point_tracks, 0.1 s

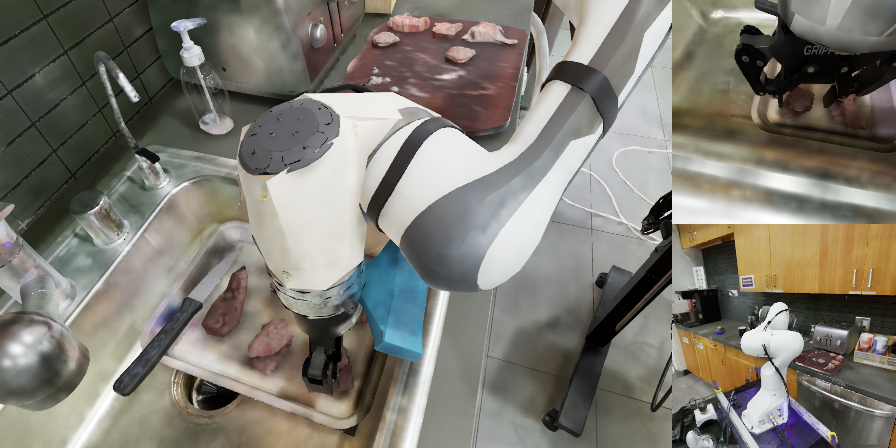R 1 163 528, 9 65 75, 20 -75 63, 71. Camera 422, -7 -63 -78
0: (326.5, 305.1, 0.438)
1: (329.3, 389.7, 0.499)
2: (343.9, 320.9, 0.557)

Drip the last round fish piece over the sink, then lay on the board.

0: (321.4, 310.5, 0.440)
1: (326.0, 376.9, 0.515)
2: (334.5, 338.3, 0.547)
